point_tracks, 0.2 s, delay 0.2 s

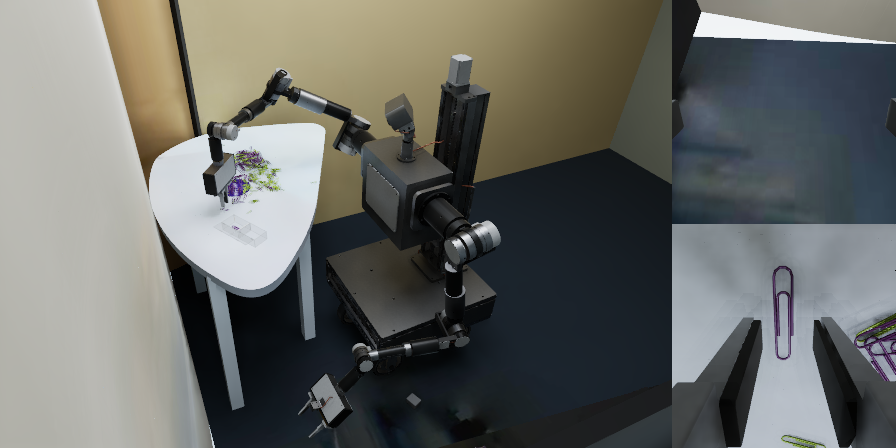R -406 -81 1870, 0 79 61, 29 -59 76, 20. L -97 670 1725, -66 73 18, -43 -57 70, 82. Base. Head -31 33. Camera 1114, 0 -79 -61
0: (220.1, 173.7, 1.797)
1: (222.1, 204.8, 1.855)
2: (227.0, 198.7, 1.885)
10: (330.7, 399.6, 1.703)
11: (301.3, 410.9, 1.761)
12: (313.1, 436.3, 1.689)
base: (0.000, 0.000, 0.000)
head: (-0.538, 0.576)

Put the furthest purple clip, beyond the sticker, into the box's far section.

0: (220.2, 174.4, 1.797)
1: (221.8, 206.0, 1.853)
2: (227.5, 199.0, 1.888)
10: (330.7, 399.6, 1.703)
11: (301.2, 410.9, 1.761)
12: (313.1, 436.4, 1.689)
base: (0.000, 0.000, 0.001)
